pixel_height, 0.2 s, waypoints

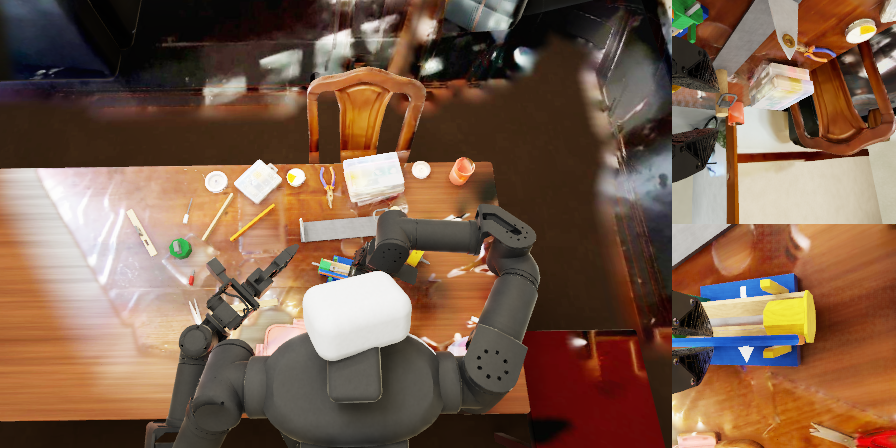R 39 1230 260, -25 97 0, -26 -6 -96, 9. L -120 1101 311, 63 25 74, 27 -96 9, 33. Camera 1325, 0 94 33, 100 0 0

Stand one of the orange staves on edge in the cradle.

R350278088500501502491 L294250224500500500501
